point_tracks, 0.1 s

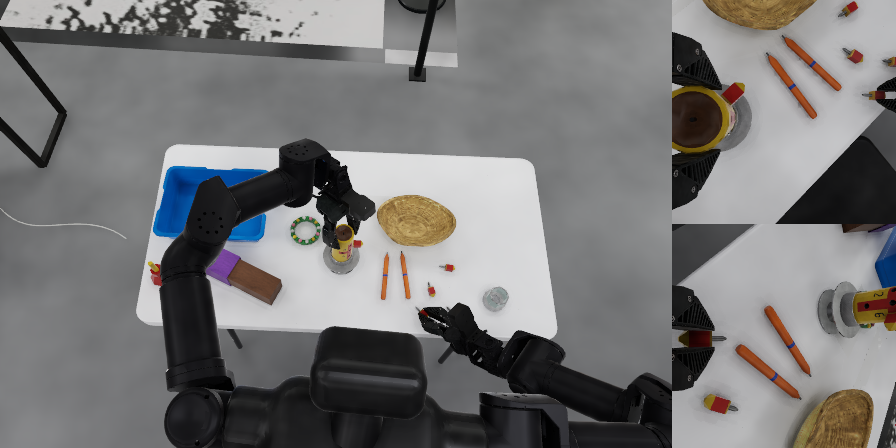R 248 251 1273, -48 -17 86, 75 -59 30, 16. L 22 37 1232, 16 59 79, -72 61 -32, 56. Camera 1298, 1 -44 -90
0: (456.6, 331.3, 1.169)
1: (421.5, 319.4, 1.267)
2: (430.4, 311.0, 1.278)
10: (337.4, 210.0, 1.137)
11: (333.9, 246.7, 1.220)
12: (354.5, 229.0, 1.244)

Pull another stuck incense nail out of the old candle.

0: (460.4, 335.3, 1.172)
1: (427.1, 321.5, 1.273)
2: (432.2, 316.7, 1.279)
10: (337.3, 209.9, 1.137)
11: (335.7, 245.2, 1.222)
12: (352.7, 230.5, 1.242)
